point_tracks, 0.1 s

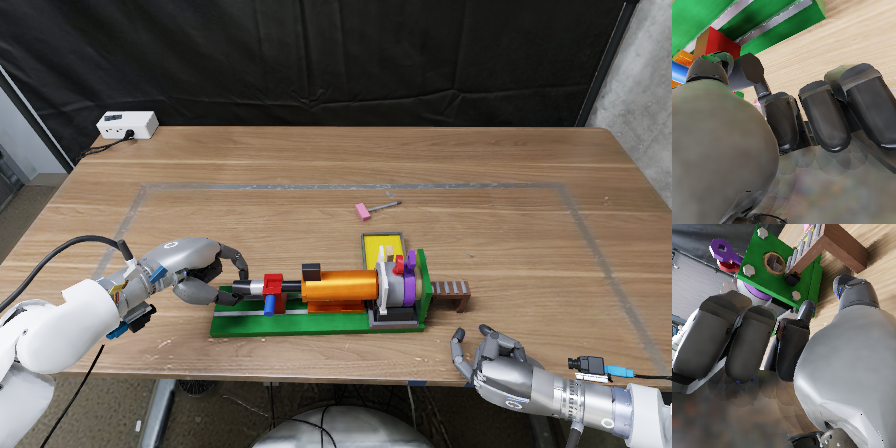R 227 178 632, -16 -63 76, 99 -9 13, 28, tips -57 -146 227, -54 -182 226, -27 -140 130, -8 -146 121, 9 -152 116. L -164 111 656, 43 60 67, -2 -74 67, 24, tips -59 154 217, -59 189 218, -28 152 127, -8 158 118, 9 162 111. Camera 642, -2 -67 -74
0: (509.8, 402.6, 0.540)
1: (459.5, 333.1, 0.629)
2: (486.8, 329.5, 0.635)
3: (-0.057, -0.146, 0.227)
4: (-0.054, -0.182, 0.226)
5: (-0.027, -0.140, 0.130)
6: (-0.008, -0.146, 0.121)
7: (0.009, -0.152, 0.116)
10: (192.8, 249.9, 0.575)
11: (242.6, 277.6, 0.671)
12: (238.9, 299.6, 0.642)
13: (-0.059, 0.154, 0.217)
14: (-0.059, 0.189, 0.218)
15: (-0.028, 0.152, 0.127)
16: (-0.008, 0.158, 0.118)
17: (0.009, 0.162, 0.111)

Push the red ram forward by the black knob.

0: (509.6, 402.7, 0.540)
1: (458.8, 333.2, 0.628)
2: (487.3, 329.5, 0.635)
3: (-0.056, -0.147, 0.227)
10: (199.9, 249.8, 0.575)
11: (248.5, 279.8, 0.668)
12: (245.7, 297.1, 0.645)
13: (-0.059, 0.154, 0.218)
14: (-0.060, 0.190, 0.218)
16: (-0.009, 0.158, 0.118)
